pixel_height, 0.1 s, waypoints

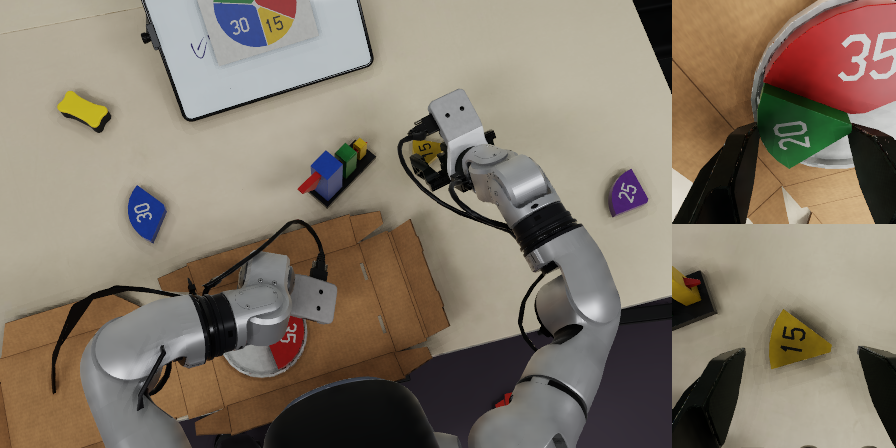R 140 880 391, -29 77 56, 89 0 46, 69. L -97 898 175, -13 99 0, -13 -2 -99, 48. Camera 929, 0 95 31, 100 0 0

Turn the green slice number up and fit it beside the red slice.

R438149050500501499500 L263308033500499500508
